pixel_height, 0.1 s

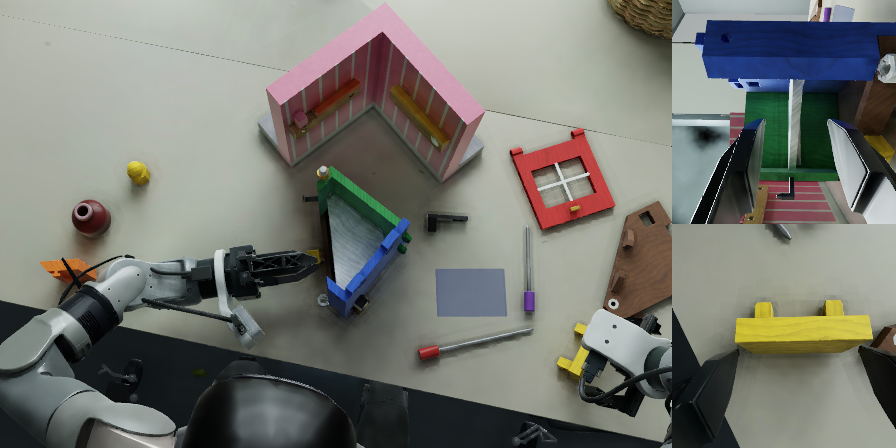R 328 910 63, -31 94 18, 52 1 86, 82. L -32 857 170, 99 0 13, 0 100 0, 42. Camera 936, 0 97 25, 100 0 0

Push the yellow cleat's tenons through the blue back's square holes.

R595359020500500500501 L310267079500500500501
